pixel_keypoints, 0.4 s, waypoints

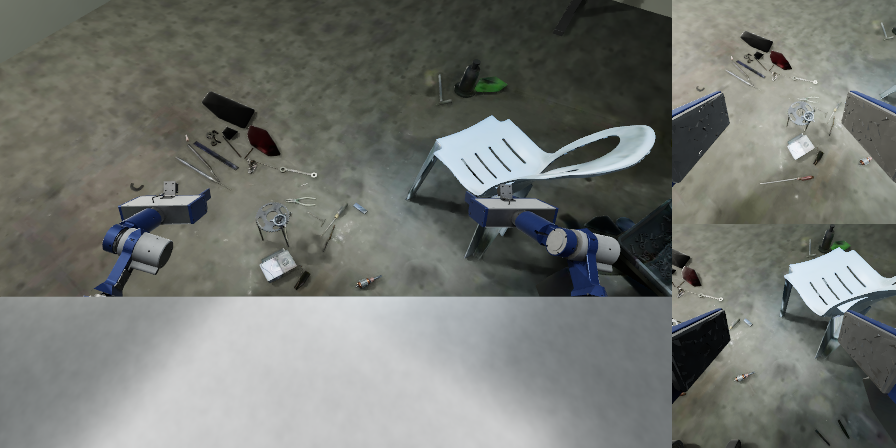R 397 -71 846, 1 -34 94, 100 0 -1, 86. L -388 -78 847, -1 -34 94, 100 -2 0, 86. Base. Camera 1491, 0 -46 -89

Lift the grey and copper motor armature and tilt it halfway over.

L333476500 B520500504
